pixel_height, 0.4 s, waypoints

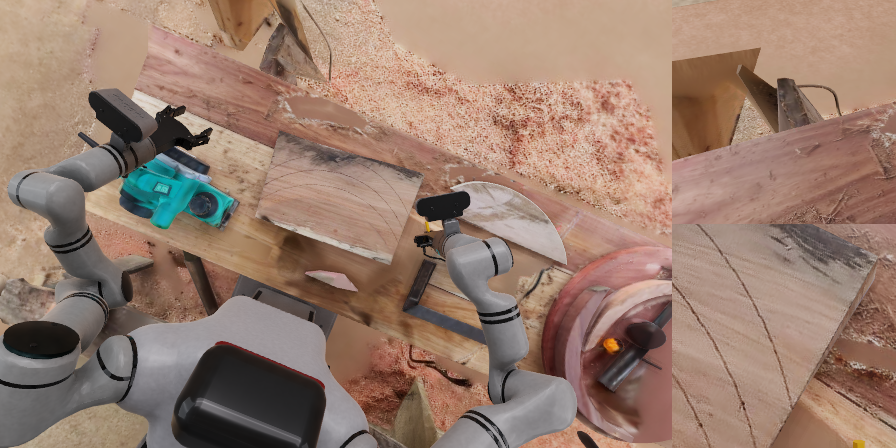R 223 886 -105, 0 100 0, 98 0 20, 7. L -294 796 139, 36 82 45, 77 1 -64, 64. Camera 920, 0 100 -9, 100 0 0

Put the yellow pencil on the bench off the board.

R428234020500500500495
